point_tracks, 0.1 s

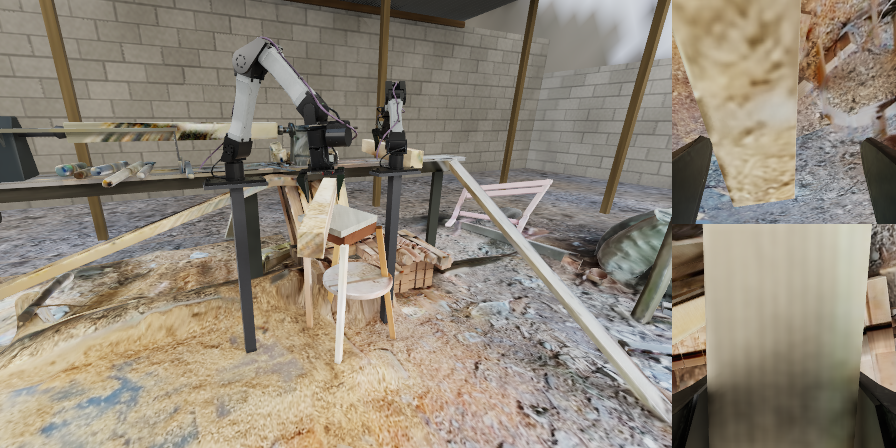R 268 -449 1888, -18 53 83, 97 -4 23, 62. L -39 -82 959, 10 92 38, 99 -8 -8, 87. Camera 214, 1 -95 -31
0: (387.4, 133.0, 1.789)
1: (374.6, 148.4, 1.878)
2: (387.5, 148.7, 1.897)
10: (318.2, 157.1, 0.913)
11: (340.7, 195.4, 0.955)
12: (305.5, 198.3, 0.963)

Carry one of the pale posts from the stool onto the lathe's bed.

0: (395.2, 132.4, 1.809)
1: (382.0, 146.5, 1.899)
2: (391.0, 146.5, 1.921)
10: (315.7, 159.9, 0.915)
11: (333.9, 200.0, 0.958)
12: (298.6, 199.2, 0.962)
